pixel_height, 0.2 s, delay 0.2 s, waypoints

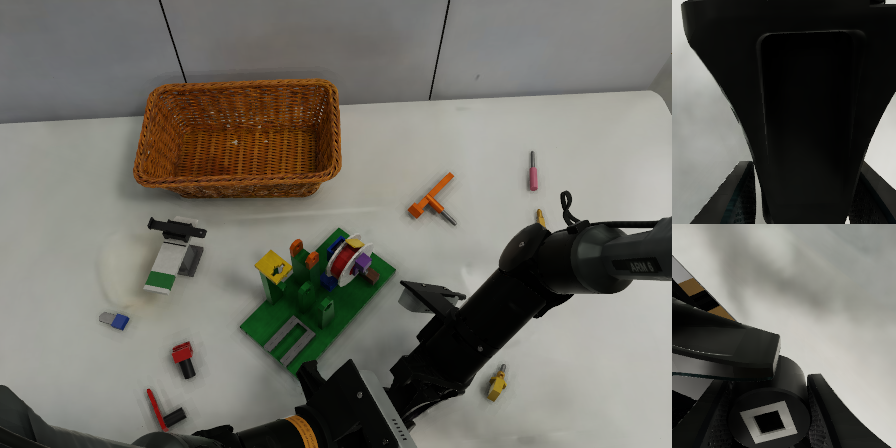R 72 618 135, -58 66 -47, 63 73 26, 31. L 61 617 128, 72 61 35, 53 -14 -84, 38. Camera 684, 0 85 52, 100 0 0

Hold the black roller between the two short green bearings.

R400407066501499499469 L391413067501500499462
